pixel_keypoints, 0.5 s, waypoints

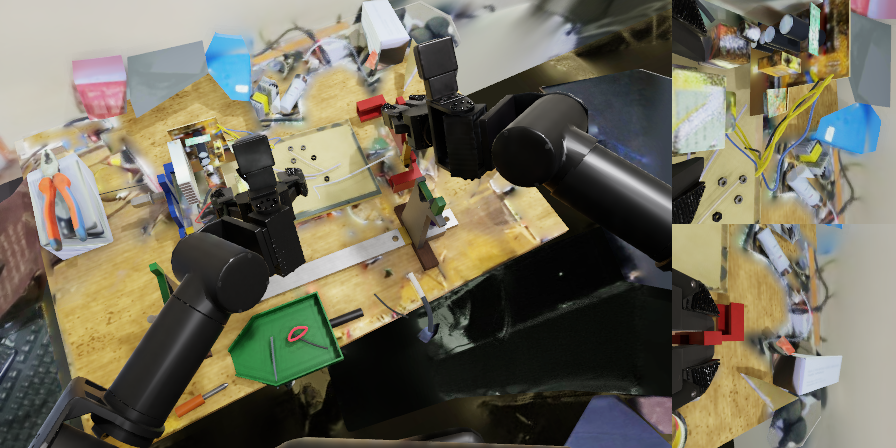R 114 -207 857, -24 -41 88, 94 -32 11, 12. L -147 -78 867, -29 -39 87, 94 -31 17, 82. Camera 823, 0 -41 -91

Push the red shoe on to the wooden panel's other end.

R592347500559327501569322500 L427462525433421518401436526
